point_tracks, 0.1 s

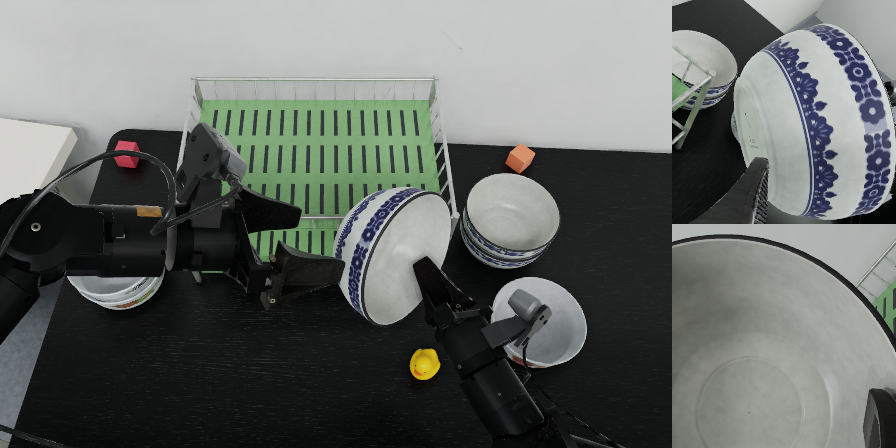R 108 55 650, -42 -80 43, 41 26 88, 6. L -26 16 517, 88 3 47, 40 45 -80, 100. Camera 859, 1 -52 -85
0: (483.6, 364.7, 0.599)
1: (425.6, 269.4, 0.639)
2: (431.3, 273.5, 0.662)
10: (176.4, 238.5, 0.461)
11: (333.8, 274.9, 0.470)
12: (286.4, 213.1, 0.565)

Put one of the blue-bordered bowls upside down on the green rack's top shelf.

0: (484.8, 357.8, 0.589)
1: (429.7, 258.5, 0.623)
2: (433.2, 261.3, 0.641)
10: (176.7, 238.8, 0.462)
11: (334.0, 275.2, 0.470)
12: (286.5, 213.4, 0.565)
